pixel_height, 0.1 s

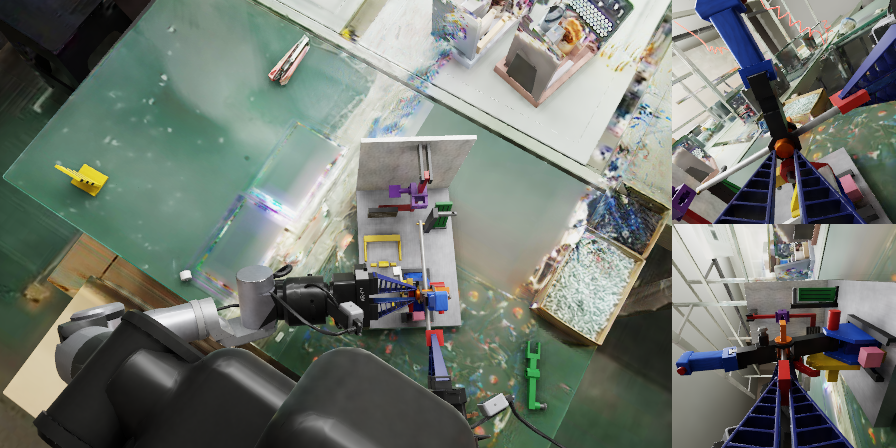R 175 977 70, -4 -2 100, 0 100 2, 10. L 137 976 150, 100 0 4, 3 55 -84, 20. Camera 1130, 0 96 28, 100 0 0

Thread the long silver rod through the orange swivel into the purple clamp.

R434336154500500500490 L411295154500500500494
